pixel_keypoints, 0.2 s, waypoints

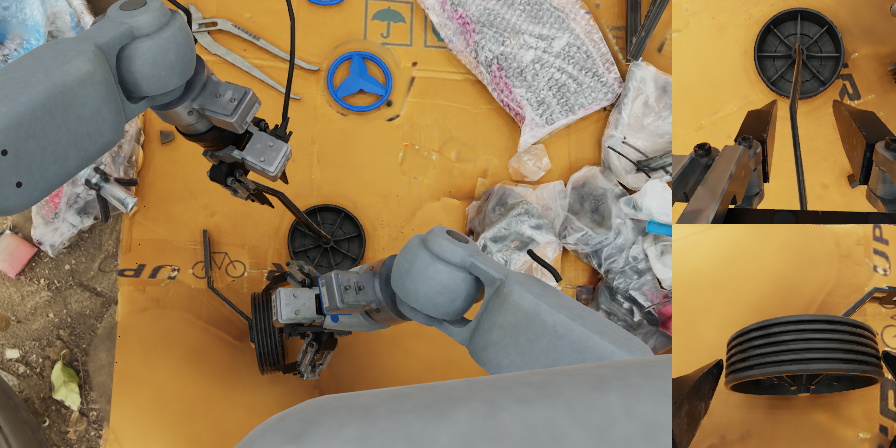R -88 137 1088, -66 28 70, -13 -96 25, 101. L -76 -41 1066, 37 44 82, -46 85 -24, 35. Camera 1170, 0 -26 -97

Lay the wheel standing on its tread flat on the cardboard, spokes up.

R493631505438731505428589505 L396379500431477500450427499
